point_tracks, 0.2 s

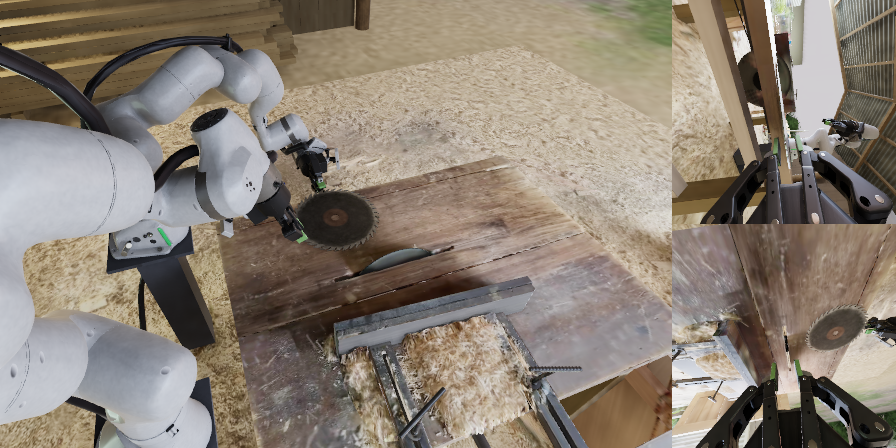R -83 19 900, 36 55 76, -31 -70 65, 30. L -48 -119 1355, 34 68 -65, 0 -69 -72, 28. Camera 899, 0 -69 -72
0: (274.0, 200.8, 0.809)
1: (302.1, 240.3, 0.884)
2: (296.4, 224.5, 0.917)
10: (311.2, 168.4, 1.433)
11: (321.7, 183.6, 1.337)
12: (322.0, 194.4, 1.372)

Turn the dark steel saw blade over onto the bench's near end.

0: (269.4, 202.7, 0.797)
1: (299.2, 242.1, 0.871)
2: (293.5, 226.1, 0.904)
10: (311.2, 168.4, 1.433)
11: (321.7, 183.7, 1.338)
12: (322.0, 194.4, 1.372)
